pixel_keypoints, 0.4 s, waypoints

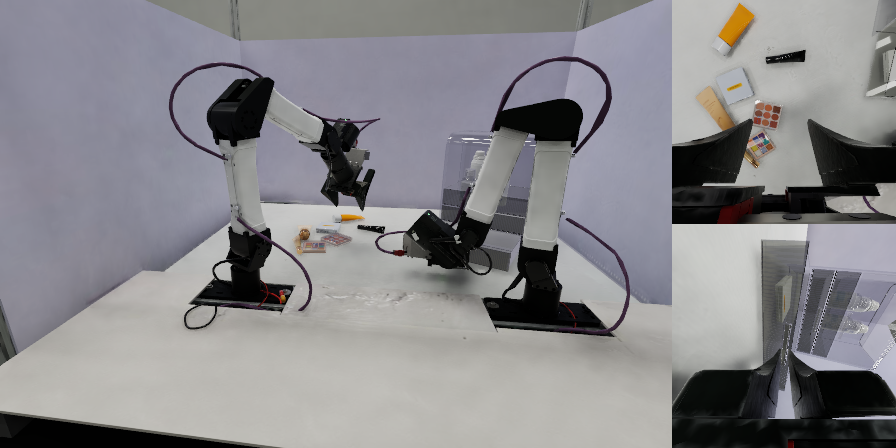R 325 63 925, 28 -3 96, 6 -100 -5, 9. L 41 -62 1058, 36 49 79, 84 20 -50, 85. Camera 403, 0 -95 -32

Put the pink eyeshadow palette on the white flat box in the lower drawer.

R627544500625542499625530499 L481437512515479496486470511
